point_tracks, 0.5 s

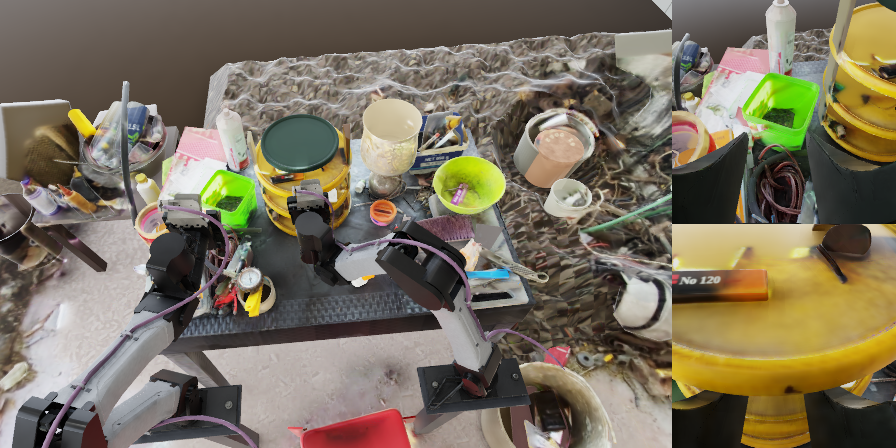R -70 -65 996, -12 -82 56, 99 -12 4, 43. L -283 -22 860, -3 -81 59, 100 -1 4, 51. Camera 924, -2 -55 -84
0: (312.4, 238.0, 0.929)
1: (295.6, 199.4, 0.995)
2: (320.7, 196.5, 0.998)
10: (195.7, 261.8, 0.790)
11: (222.1, 213.8, 0.862)
12: (188.8, 214.2, 0.859)

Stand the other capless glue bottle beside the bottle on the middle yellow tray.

0: (312.2, 236.4, 0.938)
1: (299.1, 198.0, 1.005)
2: (317.8, 195.9, 1.007)
10: (195.7, 261.7, 0.789)
11: (222.3, 213.8, 0.862)
12: (188.8, 214.1, 0.859)
